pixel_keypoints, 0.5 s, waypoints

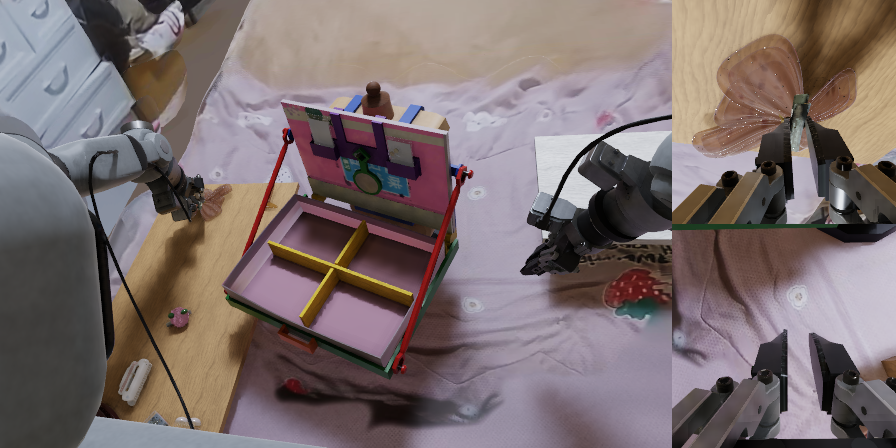R 289 64 774, -25 41 88, 51 -72 48, 17. L -321 -56 1216, 10 20 98, -96 27 4, 10. Camera 860, -22 -64 -74

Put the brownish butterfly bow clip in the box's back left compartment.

R744517501686580499695549502 L343439493359462494367458494
